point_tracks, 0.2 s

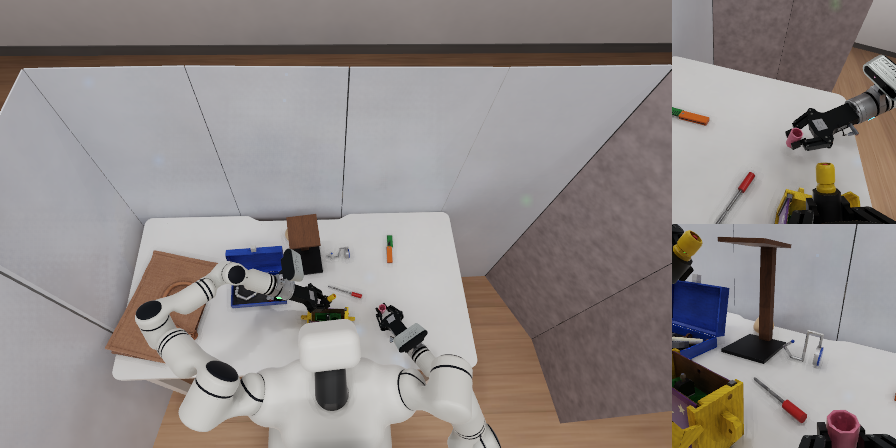R 154 285 1359, -47 -52 72, 84 -50 19, 24. L -35 239 1240, 72 34 60, 18 74 -65, 24. Camera 1395, 2 -49 -87
0: (403.0, 334.6, 1.273)
1: (376.6, 312.6, 1.355)
2: (387.3, 305.5, 1.363)
10: (293.7, 292.4, 1.168)
11: (325.7, 308.1, 1.226)
12: (323.4, 295.8, 1.254)

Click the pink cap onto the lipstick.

0: (400.3, 332.2, 1.268)
1: (376.0, 307.8, 1.347)
2: (380.7, 304.0, 1.349)
10: (293.1, 292.7, 1.171)
11: (325.5, 305.0, 1.232)
12: (323.8, 300.0, 1.247)
